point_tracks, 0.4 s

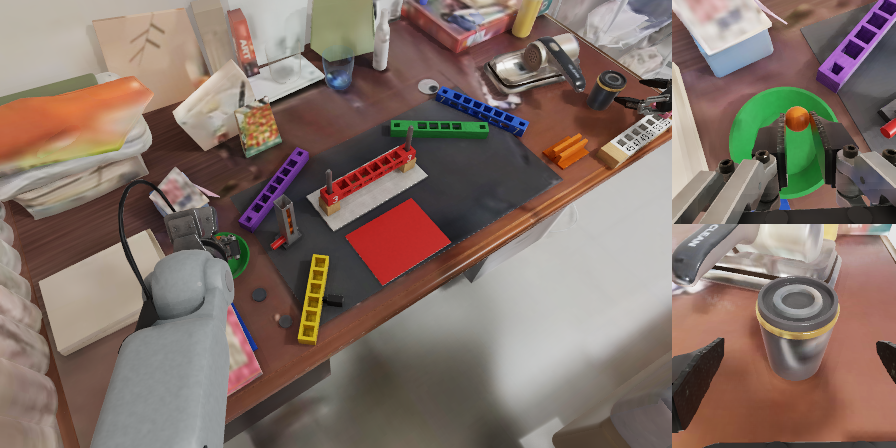R 703 -324 1050, -53 -40 74, 80 -52 30, 100. L -219 34 812, -15 -12 98, 97 -21 12, 17. Camera 814, -1 -52 -86
0: (682.9, 99.5, 0.961)
1: (611.7, 100.8, 1.032)
2: (641.7, 79.8, 1.068)
10: (209.7, 254.5, 0.694)
11: (228.4, 240.0, 0.814)
12: (208.8, 244.2, 0.810)

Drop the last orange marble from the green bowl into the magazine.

0: (683.0, 99.5, 0.961)
1: (611.7, 100.9, 1.032)
2: (641.8, 79.8, 1.068)
10: (235.7, 219.1, 0.636)
11: (249.7, 208.6, 0.755)
12: (232.7, 212.0, 0.752)
